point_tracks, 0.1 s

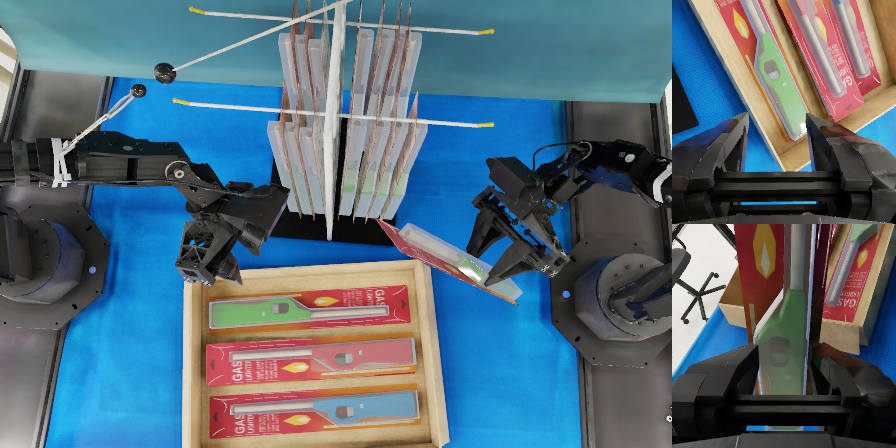R 210 66 785, -63 73 29, -42 -62 66, 36. L -132 59 785, 30 64 71, -36 76 -54, 49. Camera 916, 1 -27 -96
0: (541.0, 208.9, 0.750)
1: (492.0, 282.8, 0.766)
2: (469.1, 256.8, 0.803)
10: (206.5, 210.2, 0.701)
11: (234.0, 284.2, 0.767)
12: (255.7, 245.9, 0.804)

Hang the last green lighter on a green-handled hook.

0: (560.7, 211.3, 0.768)
1: (496.7, 268.2, 0.780)
2: (488.6, 258.7, 0.793)
10: (229.4, 232.2, 0.686)
11: (250.1, 299.3, 0.764)
12: (266.4, 257.4, 0.800)
